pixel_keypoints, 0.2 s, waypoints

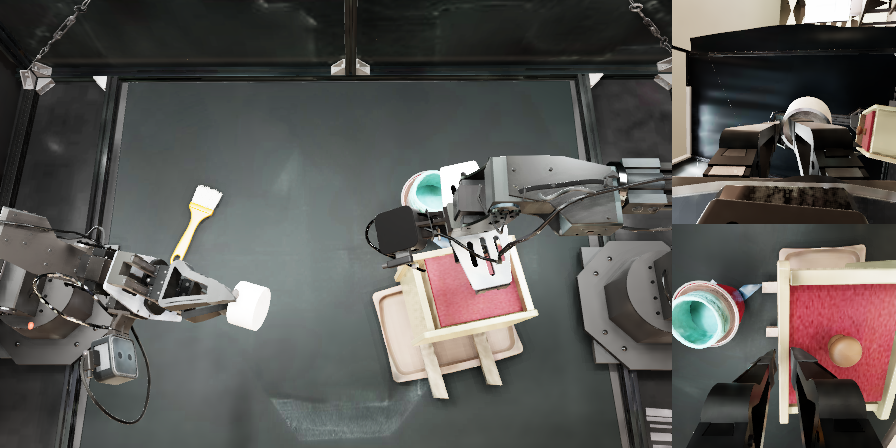R 164 29 770, 3 30 95, 20 93 -30, 10. L -112 79 641, 90 16 -41, 32 38 87, 7. Camera 959, -2 -33 -94

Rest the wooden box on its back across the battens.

R642506510621539506626561509 L310577500401615496392606505
